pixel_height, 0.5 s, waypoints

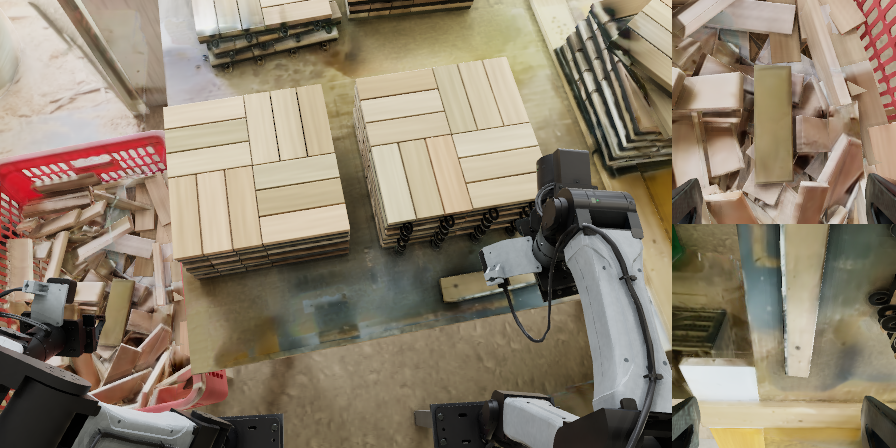R 330 751 213, 27 96 4, -20 1 98, 79. L -476 930 157, 5 86 50, 100 -2 -6, 78. Camera 1294, 0 94 35, 100 0 0

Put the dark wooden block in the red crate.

R547264543500500500501 L067317404501501501501
